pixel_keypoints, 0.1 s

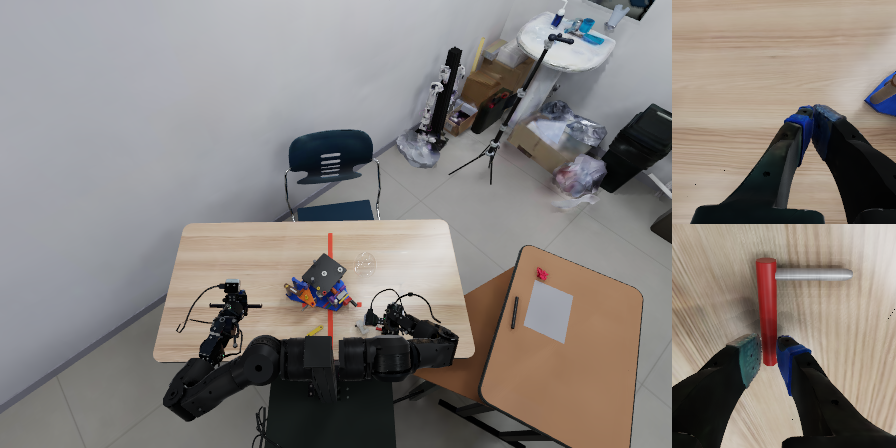R 200 402 1331, 2 52 85, 18 -84 51, 9. L -319 234 1202, 1 -33 95, 100 1 -1, 0. Camera 1359, -1 -53 -85

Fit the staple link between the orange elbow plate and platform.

R556645500552662502553654498 L397631500
